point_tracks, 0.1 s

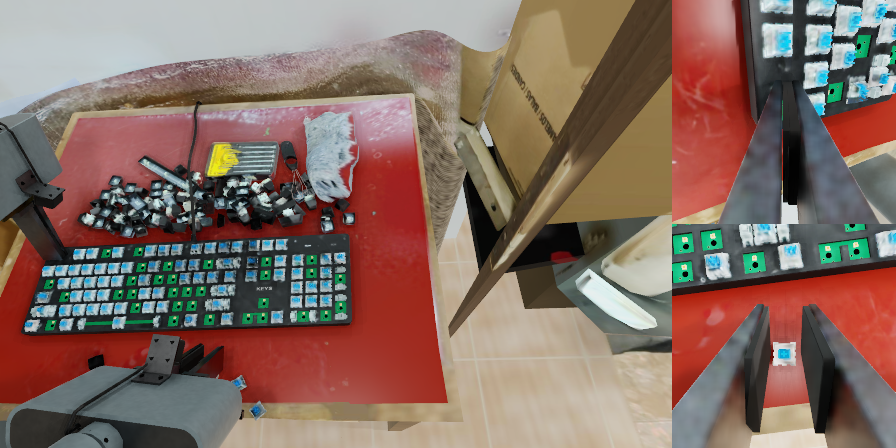R -153 161 463, 12 -2 99, 99 6 -12, 17. L -408 38 562, 8 81 58, -3 58 -81, 0. Camera 505, -8 -49 -87
0: (144.8, 410.4, 0.344)
1: (191.9, 358.8, 0.465)
2: (221.6, 362.1, 0.460)
10: (4.5, 176.5, 0.493)
11: (47.3, 254.9, 0.554)
12: (56.0, 246.0, 0.570)

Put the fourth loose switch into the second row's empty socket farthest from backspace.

0: (146.6, 413.3, 0.349)
1: (193.8, 361.7, 0.470)
2: (221.2, 365.0, 0.466)
10: (4.4, 176.4, 0.493)
11: (47.1, 254.9, 0.554)
12: (55.8, 246.0, 0.570)
